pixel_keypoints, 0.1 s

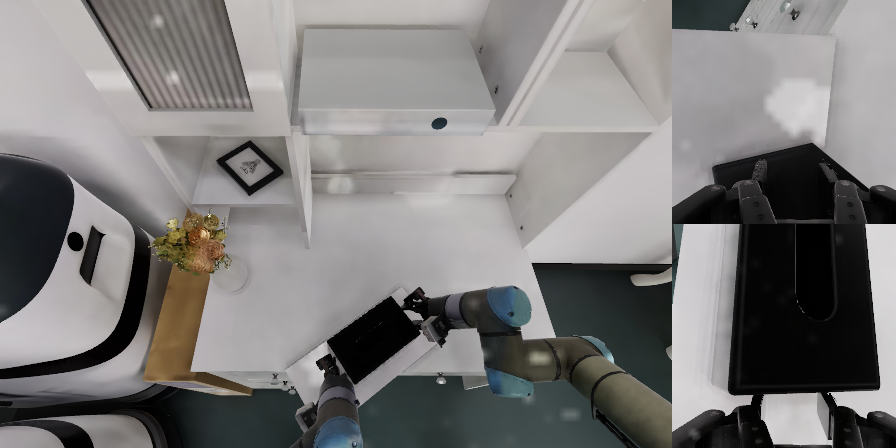R 193 245 869, -46 29 84, -51 -86 2, 45. L 2 359 801, -1 3 100, -52 -85 2, 45. Camera 951, 0 -51 -86

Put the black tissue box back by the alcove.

R603633502576651501565624501 L501751501495700501506730501
